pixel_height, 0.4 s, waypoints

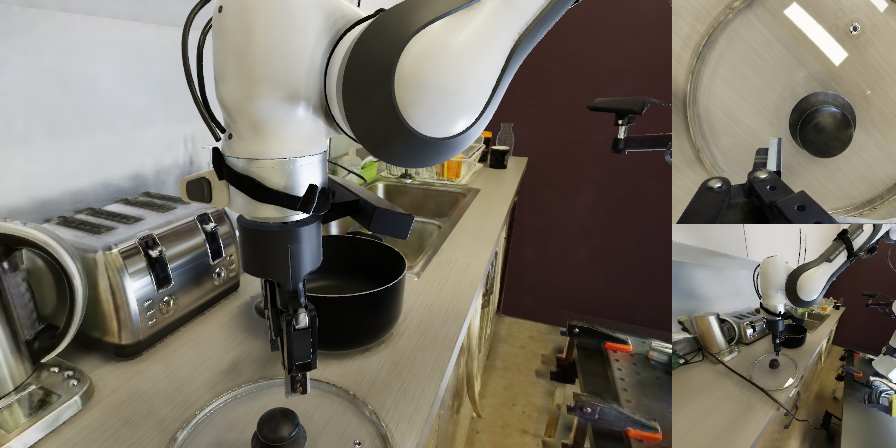R -48 276 356, 1 100 0, 32 0 -95, 68. Camera 396, 0 33 94, 100 0 0

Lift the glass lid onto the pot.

R274379110500501501501
